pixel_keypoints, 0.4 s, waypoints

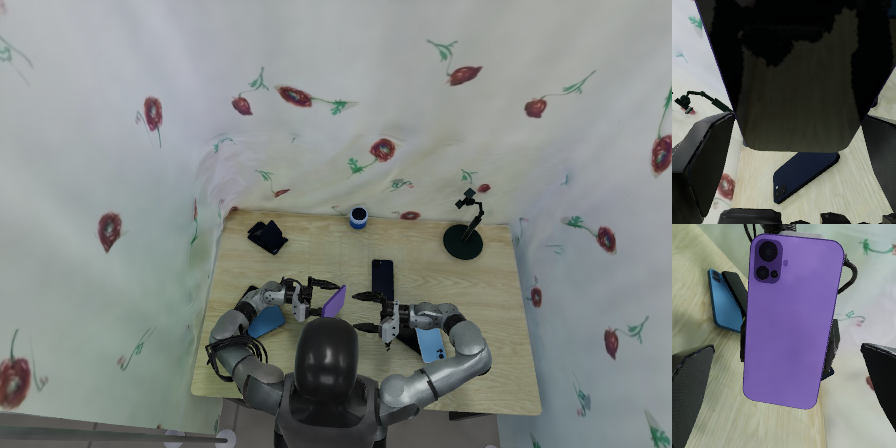R 54 224 1026, -98 -2 19, -5 -93 -35, 81. L -4 207 1083, 99 12 3, -13 93 33, 70. Camera 1206, 1 -48 -87

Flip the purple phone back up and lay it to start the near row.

R566639496517658490519603487 L457606500500623487501598499
